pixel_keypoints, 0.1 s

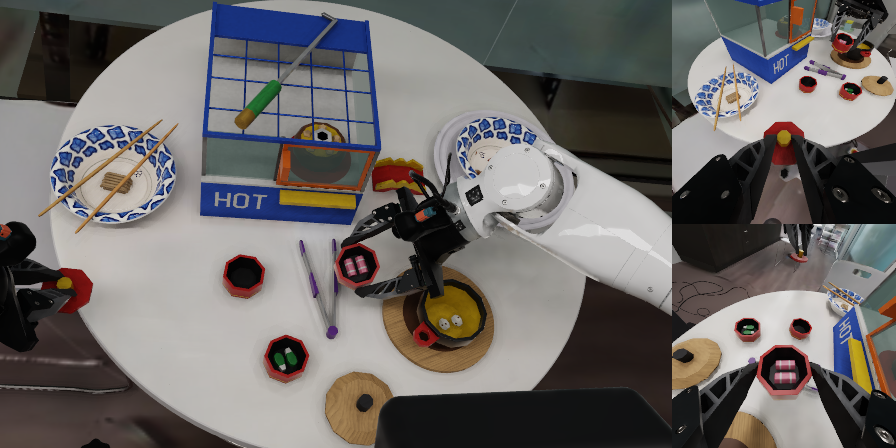R 27 57 878, -85 37 37, -28 -92 28, 55. L -317 71 760, 36 1 93, 68 69 -27, 16. Camera 856, 19 -52 -83

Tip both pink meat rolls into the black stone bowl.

R626496507550565517541529502 L143604500234600503224581497
